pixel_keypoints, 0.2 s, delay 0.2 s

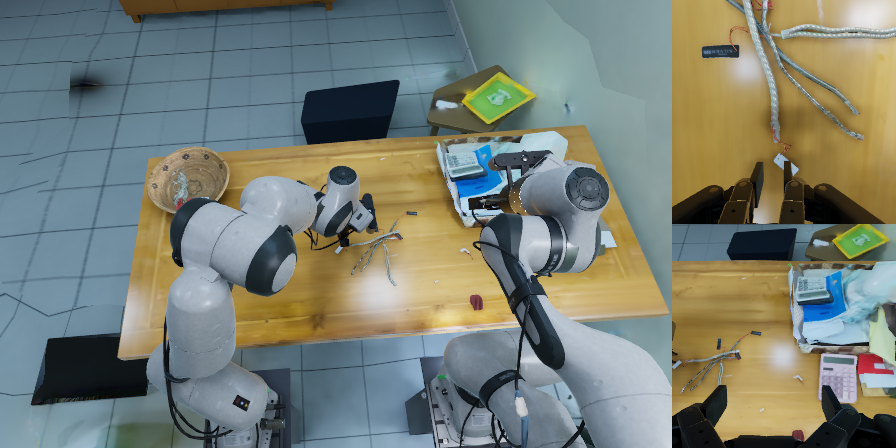R 375 -50 968, -3 0 100, 100 -7 3, 89. L 21 48 1309, 1 49 87, 10 87 -49, 23. Camera 1227, -2 -48 -88

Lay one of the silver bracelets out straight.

L507495499508532498507510501
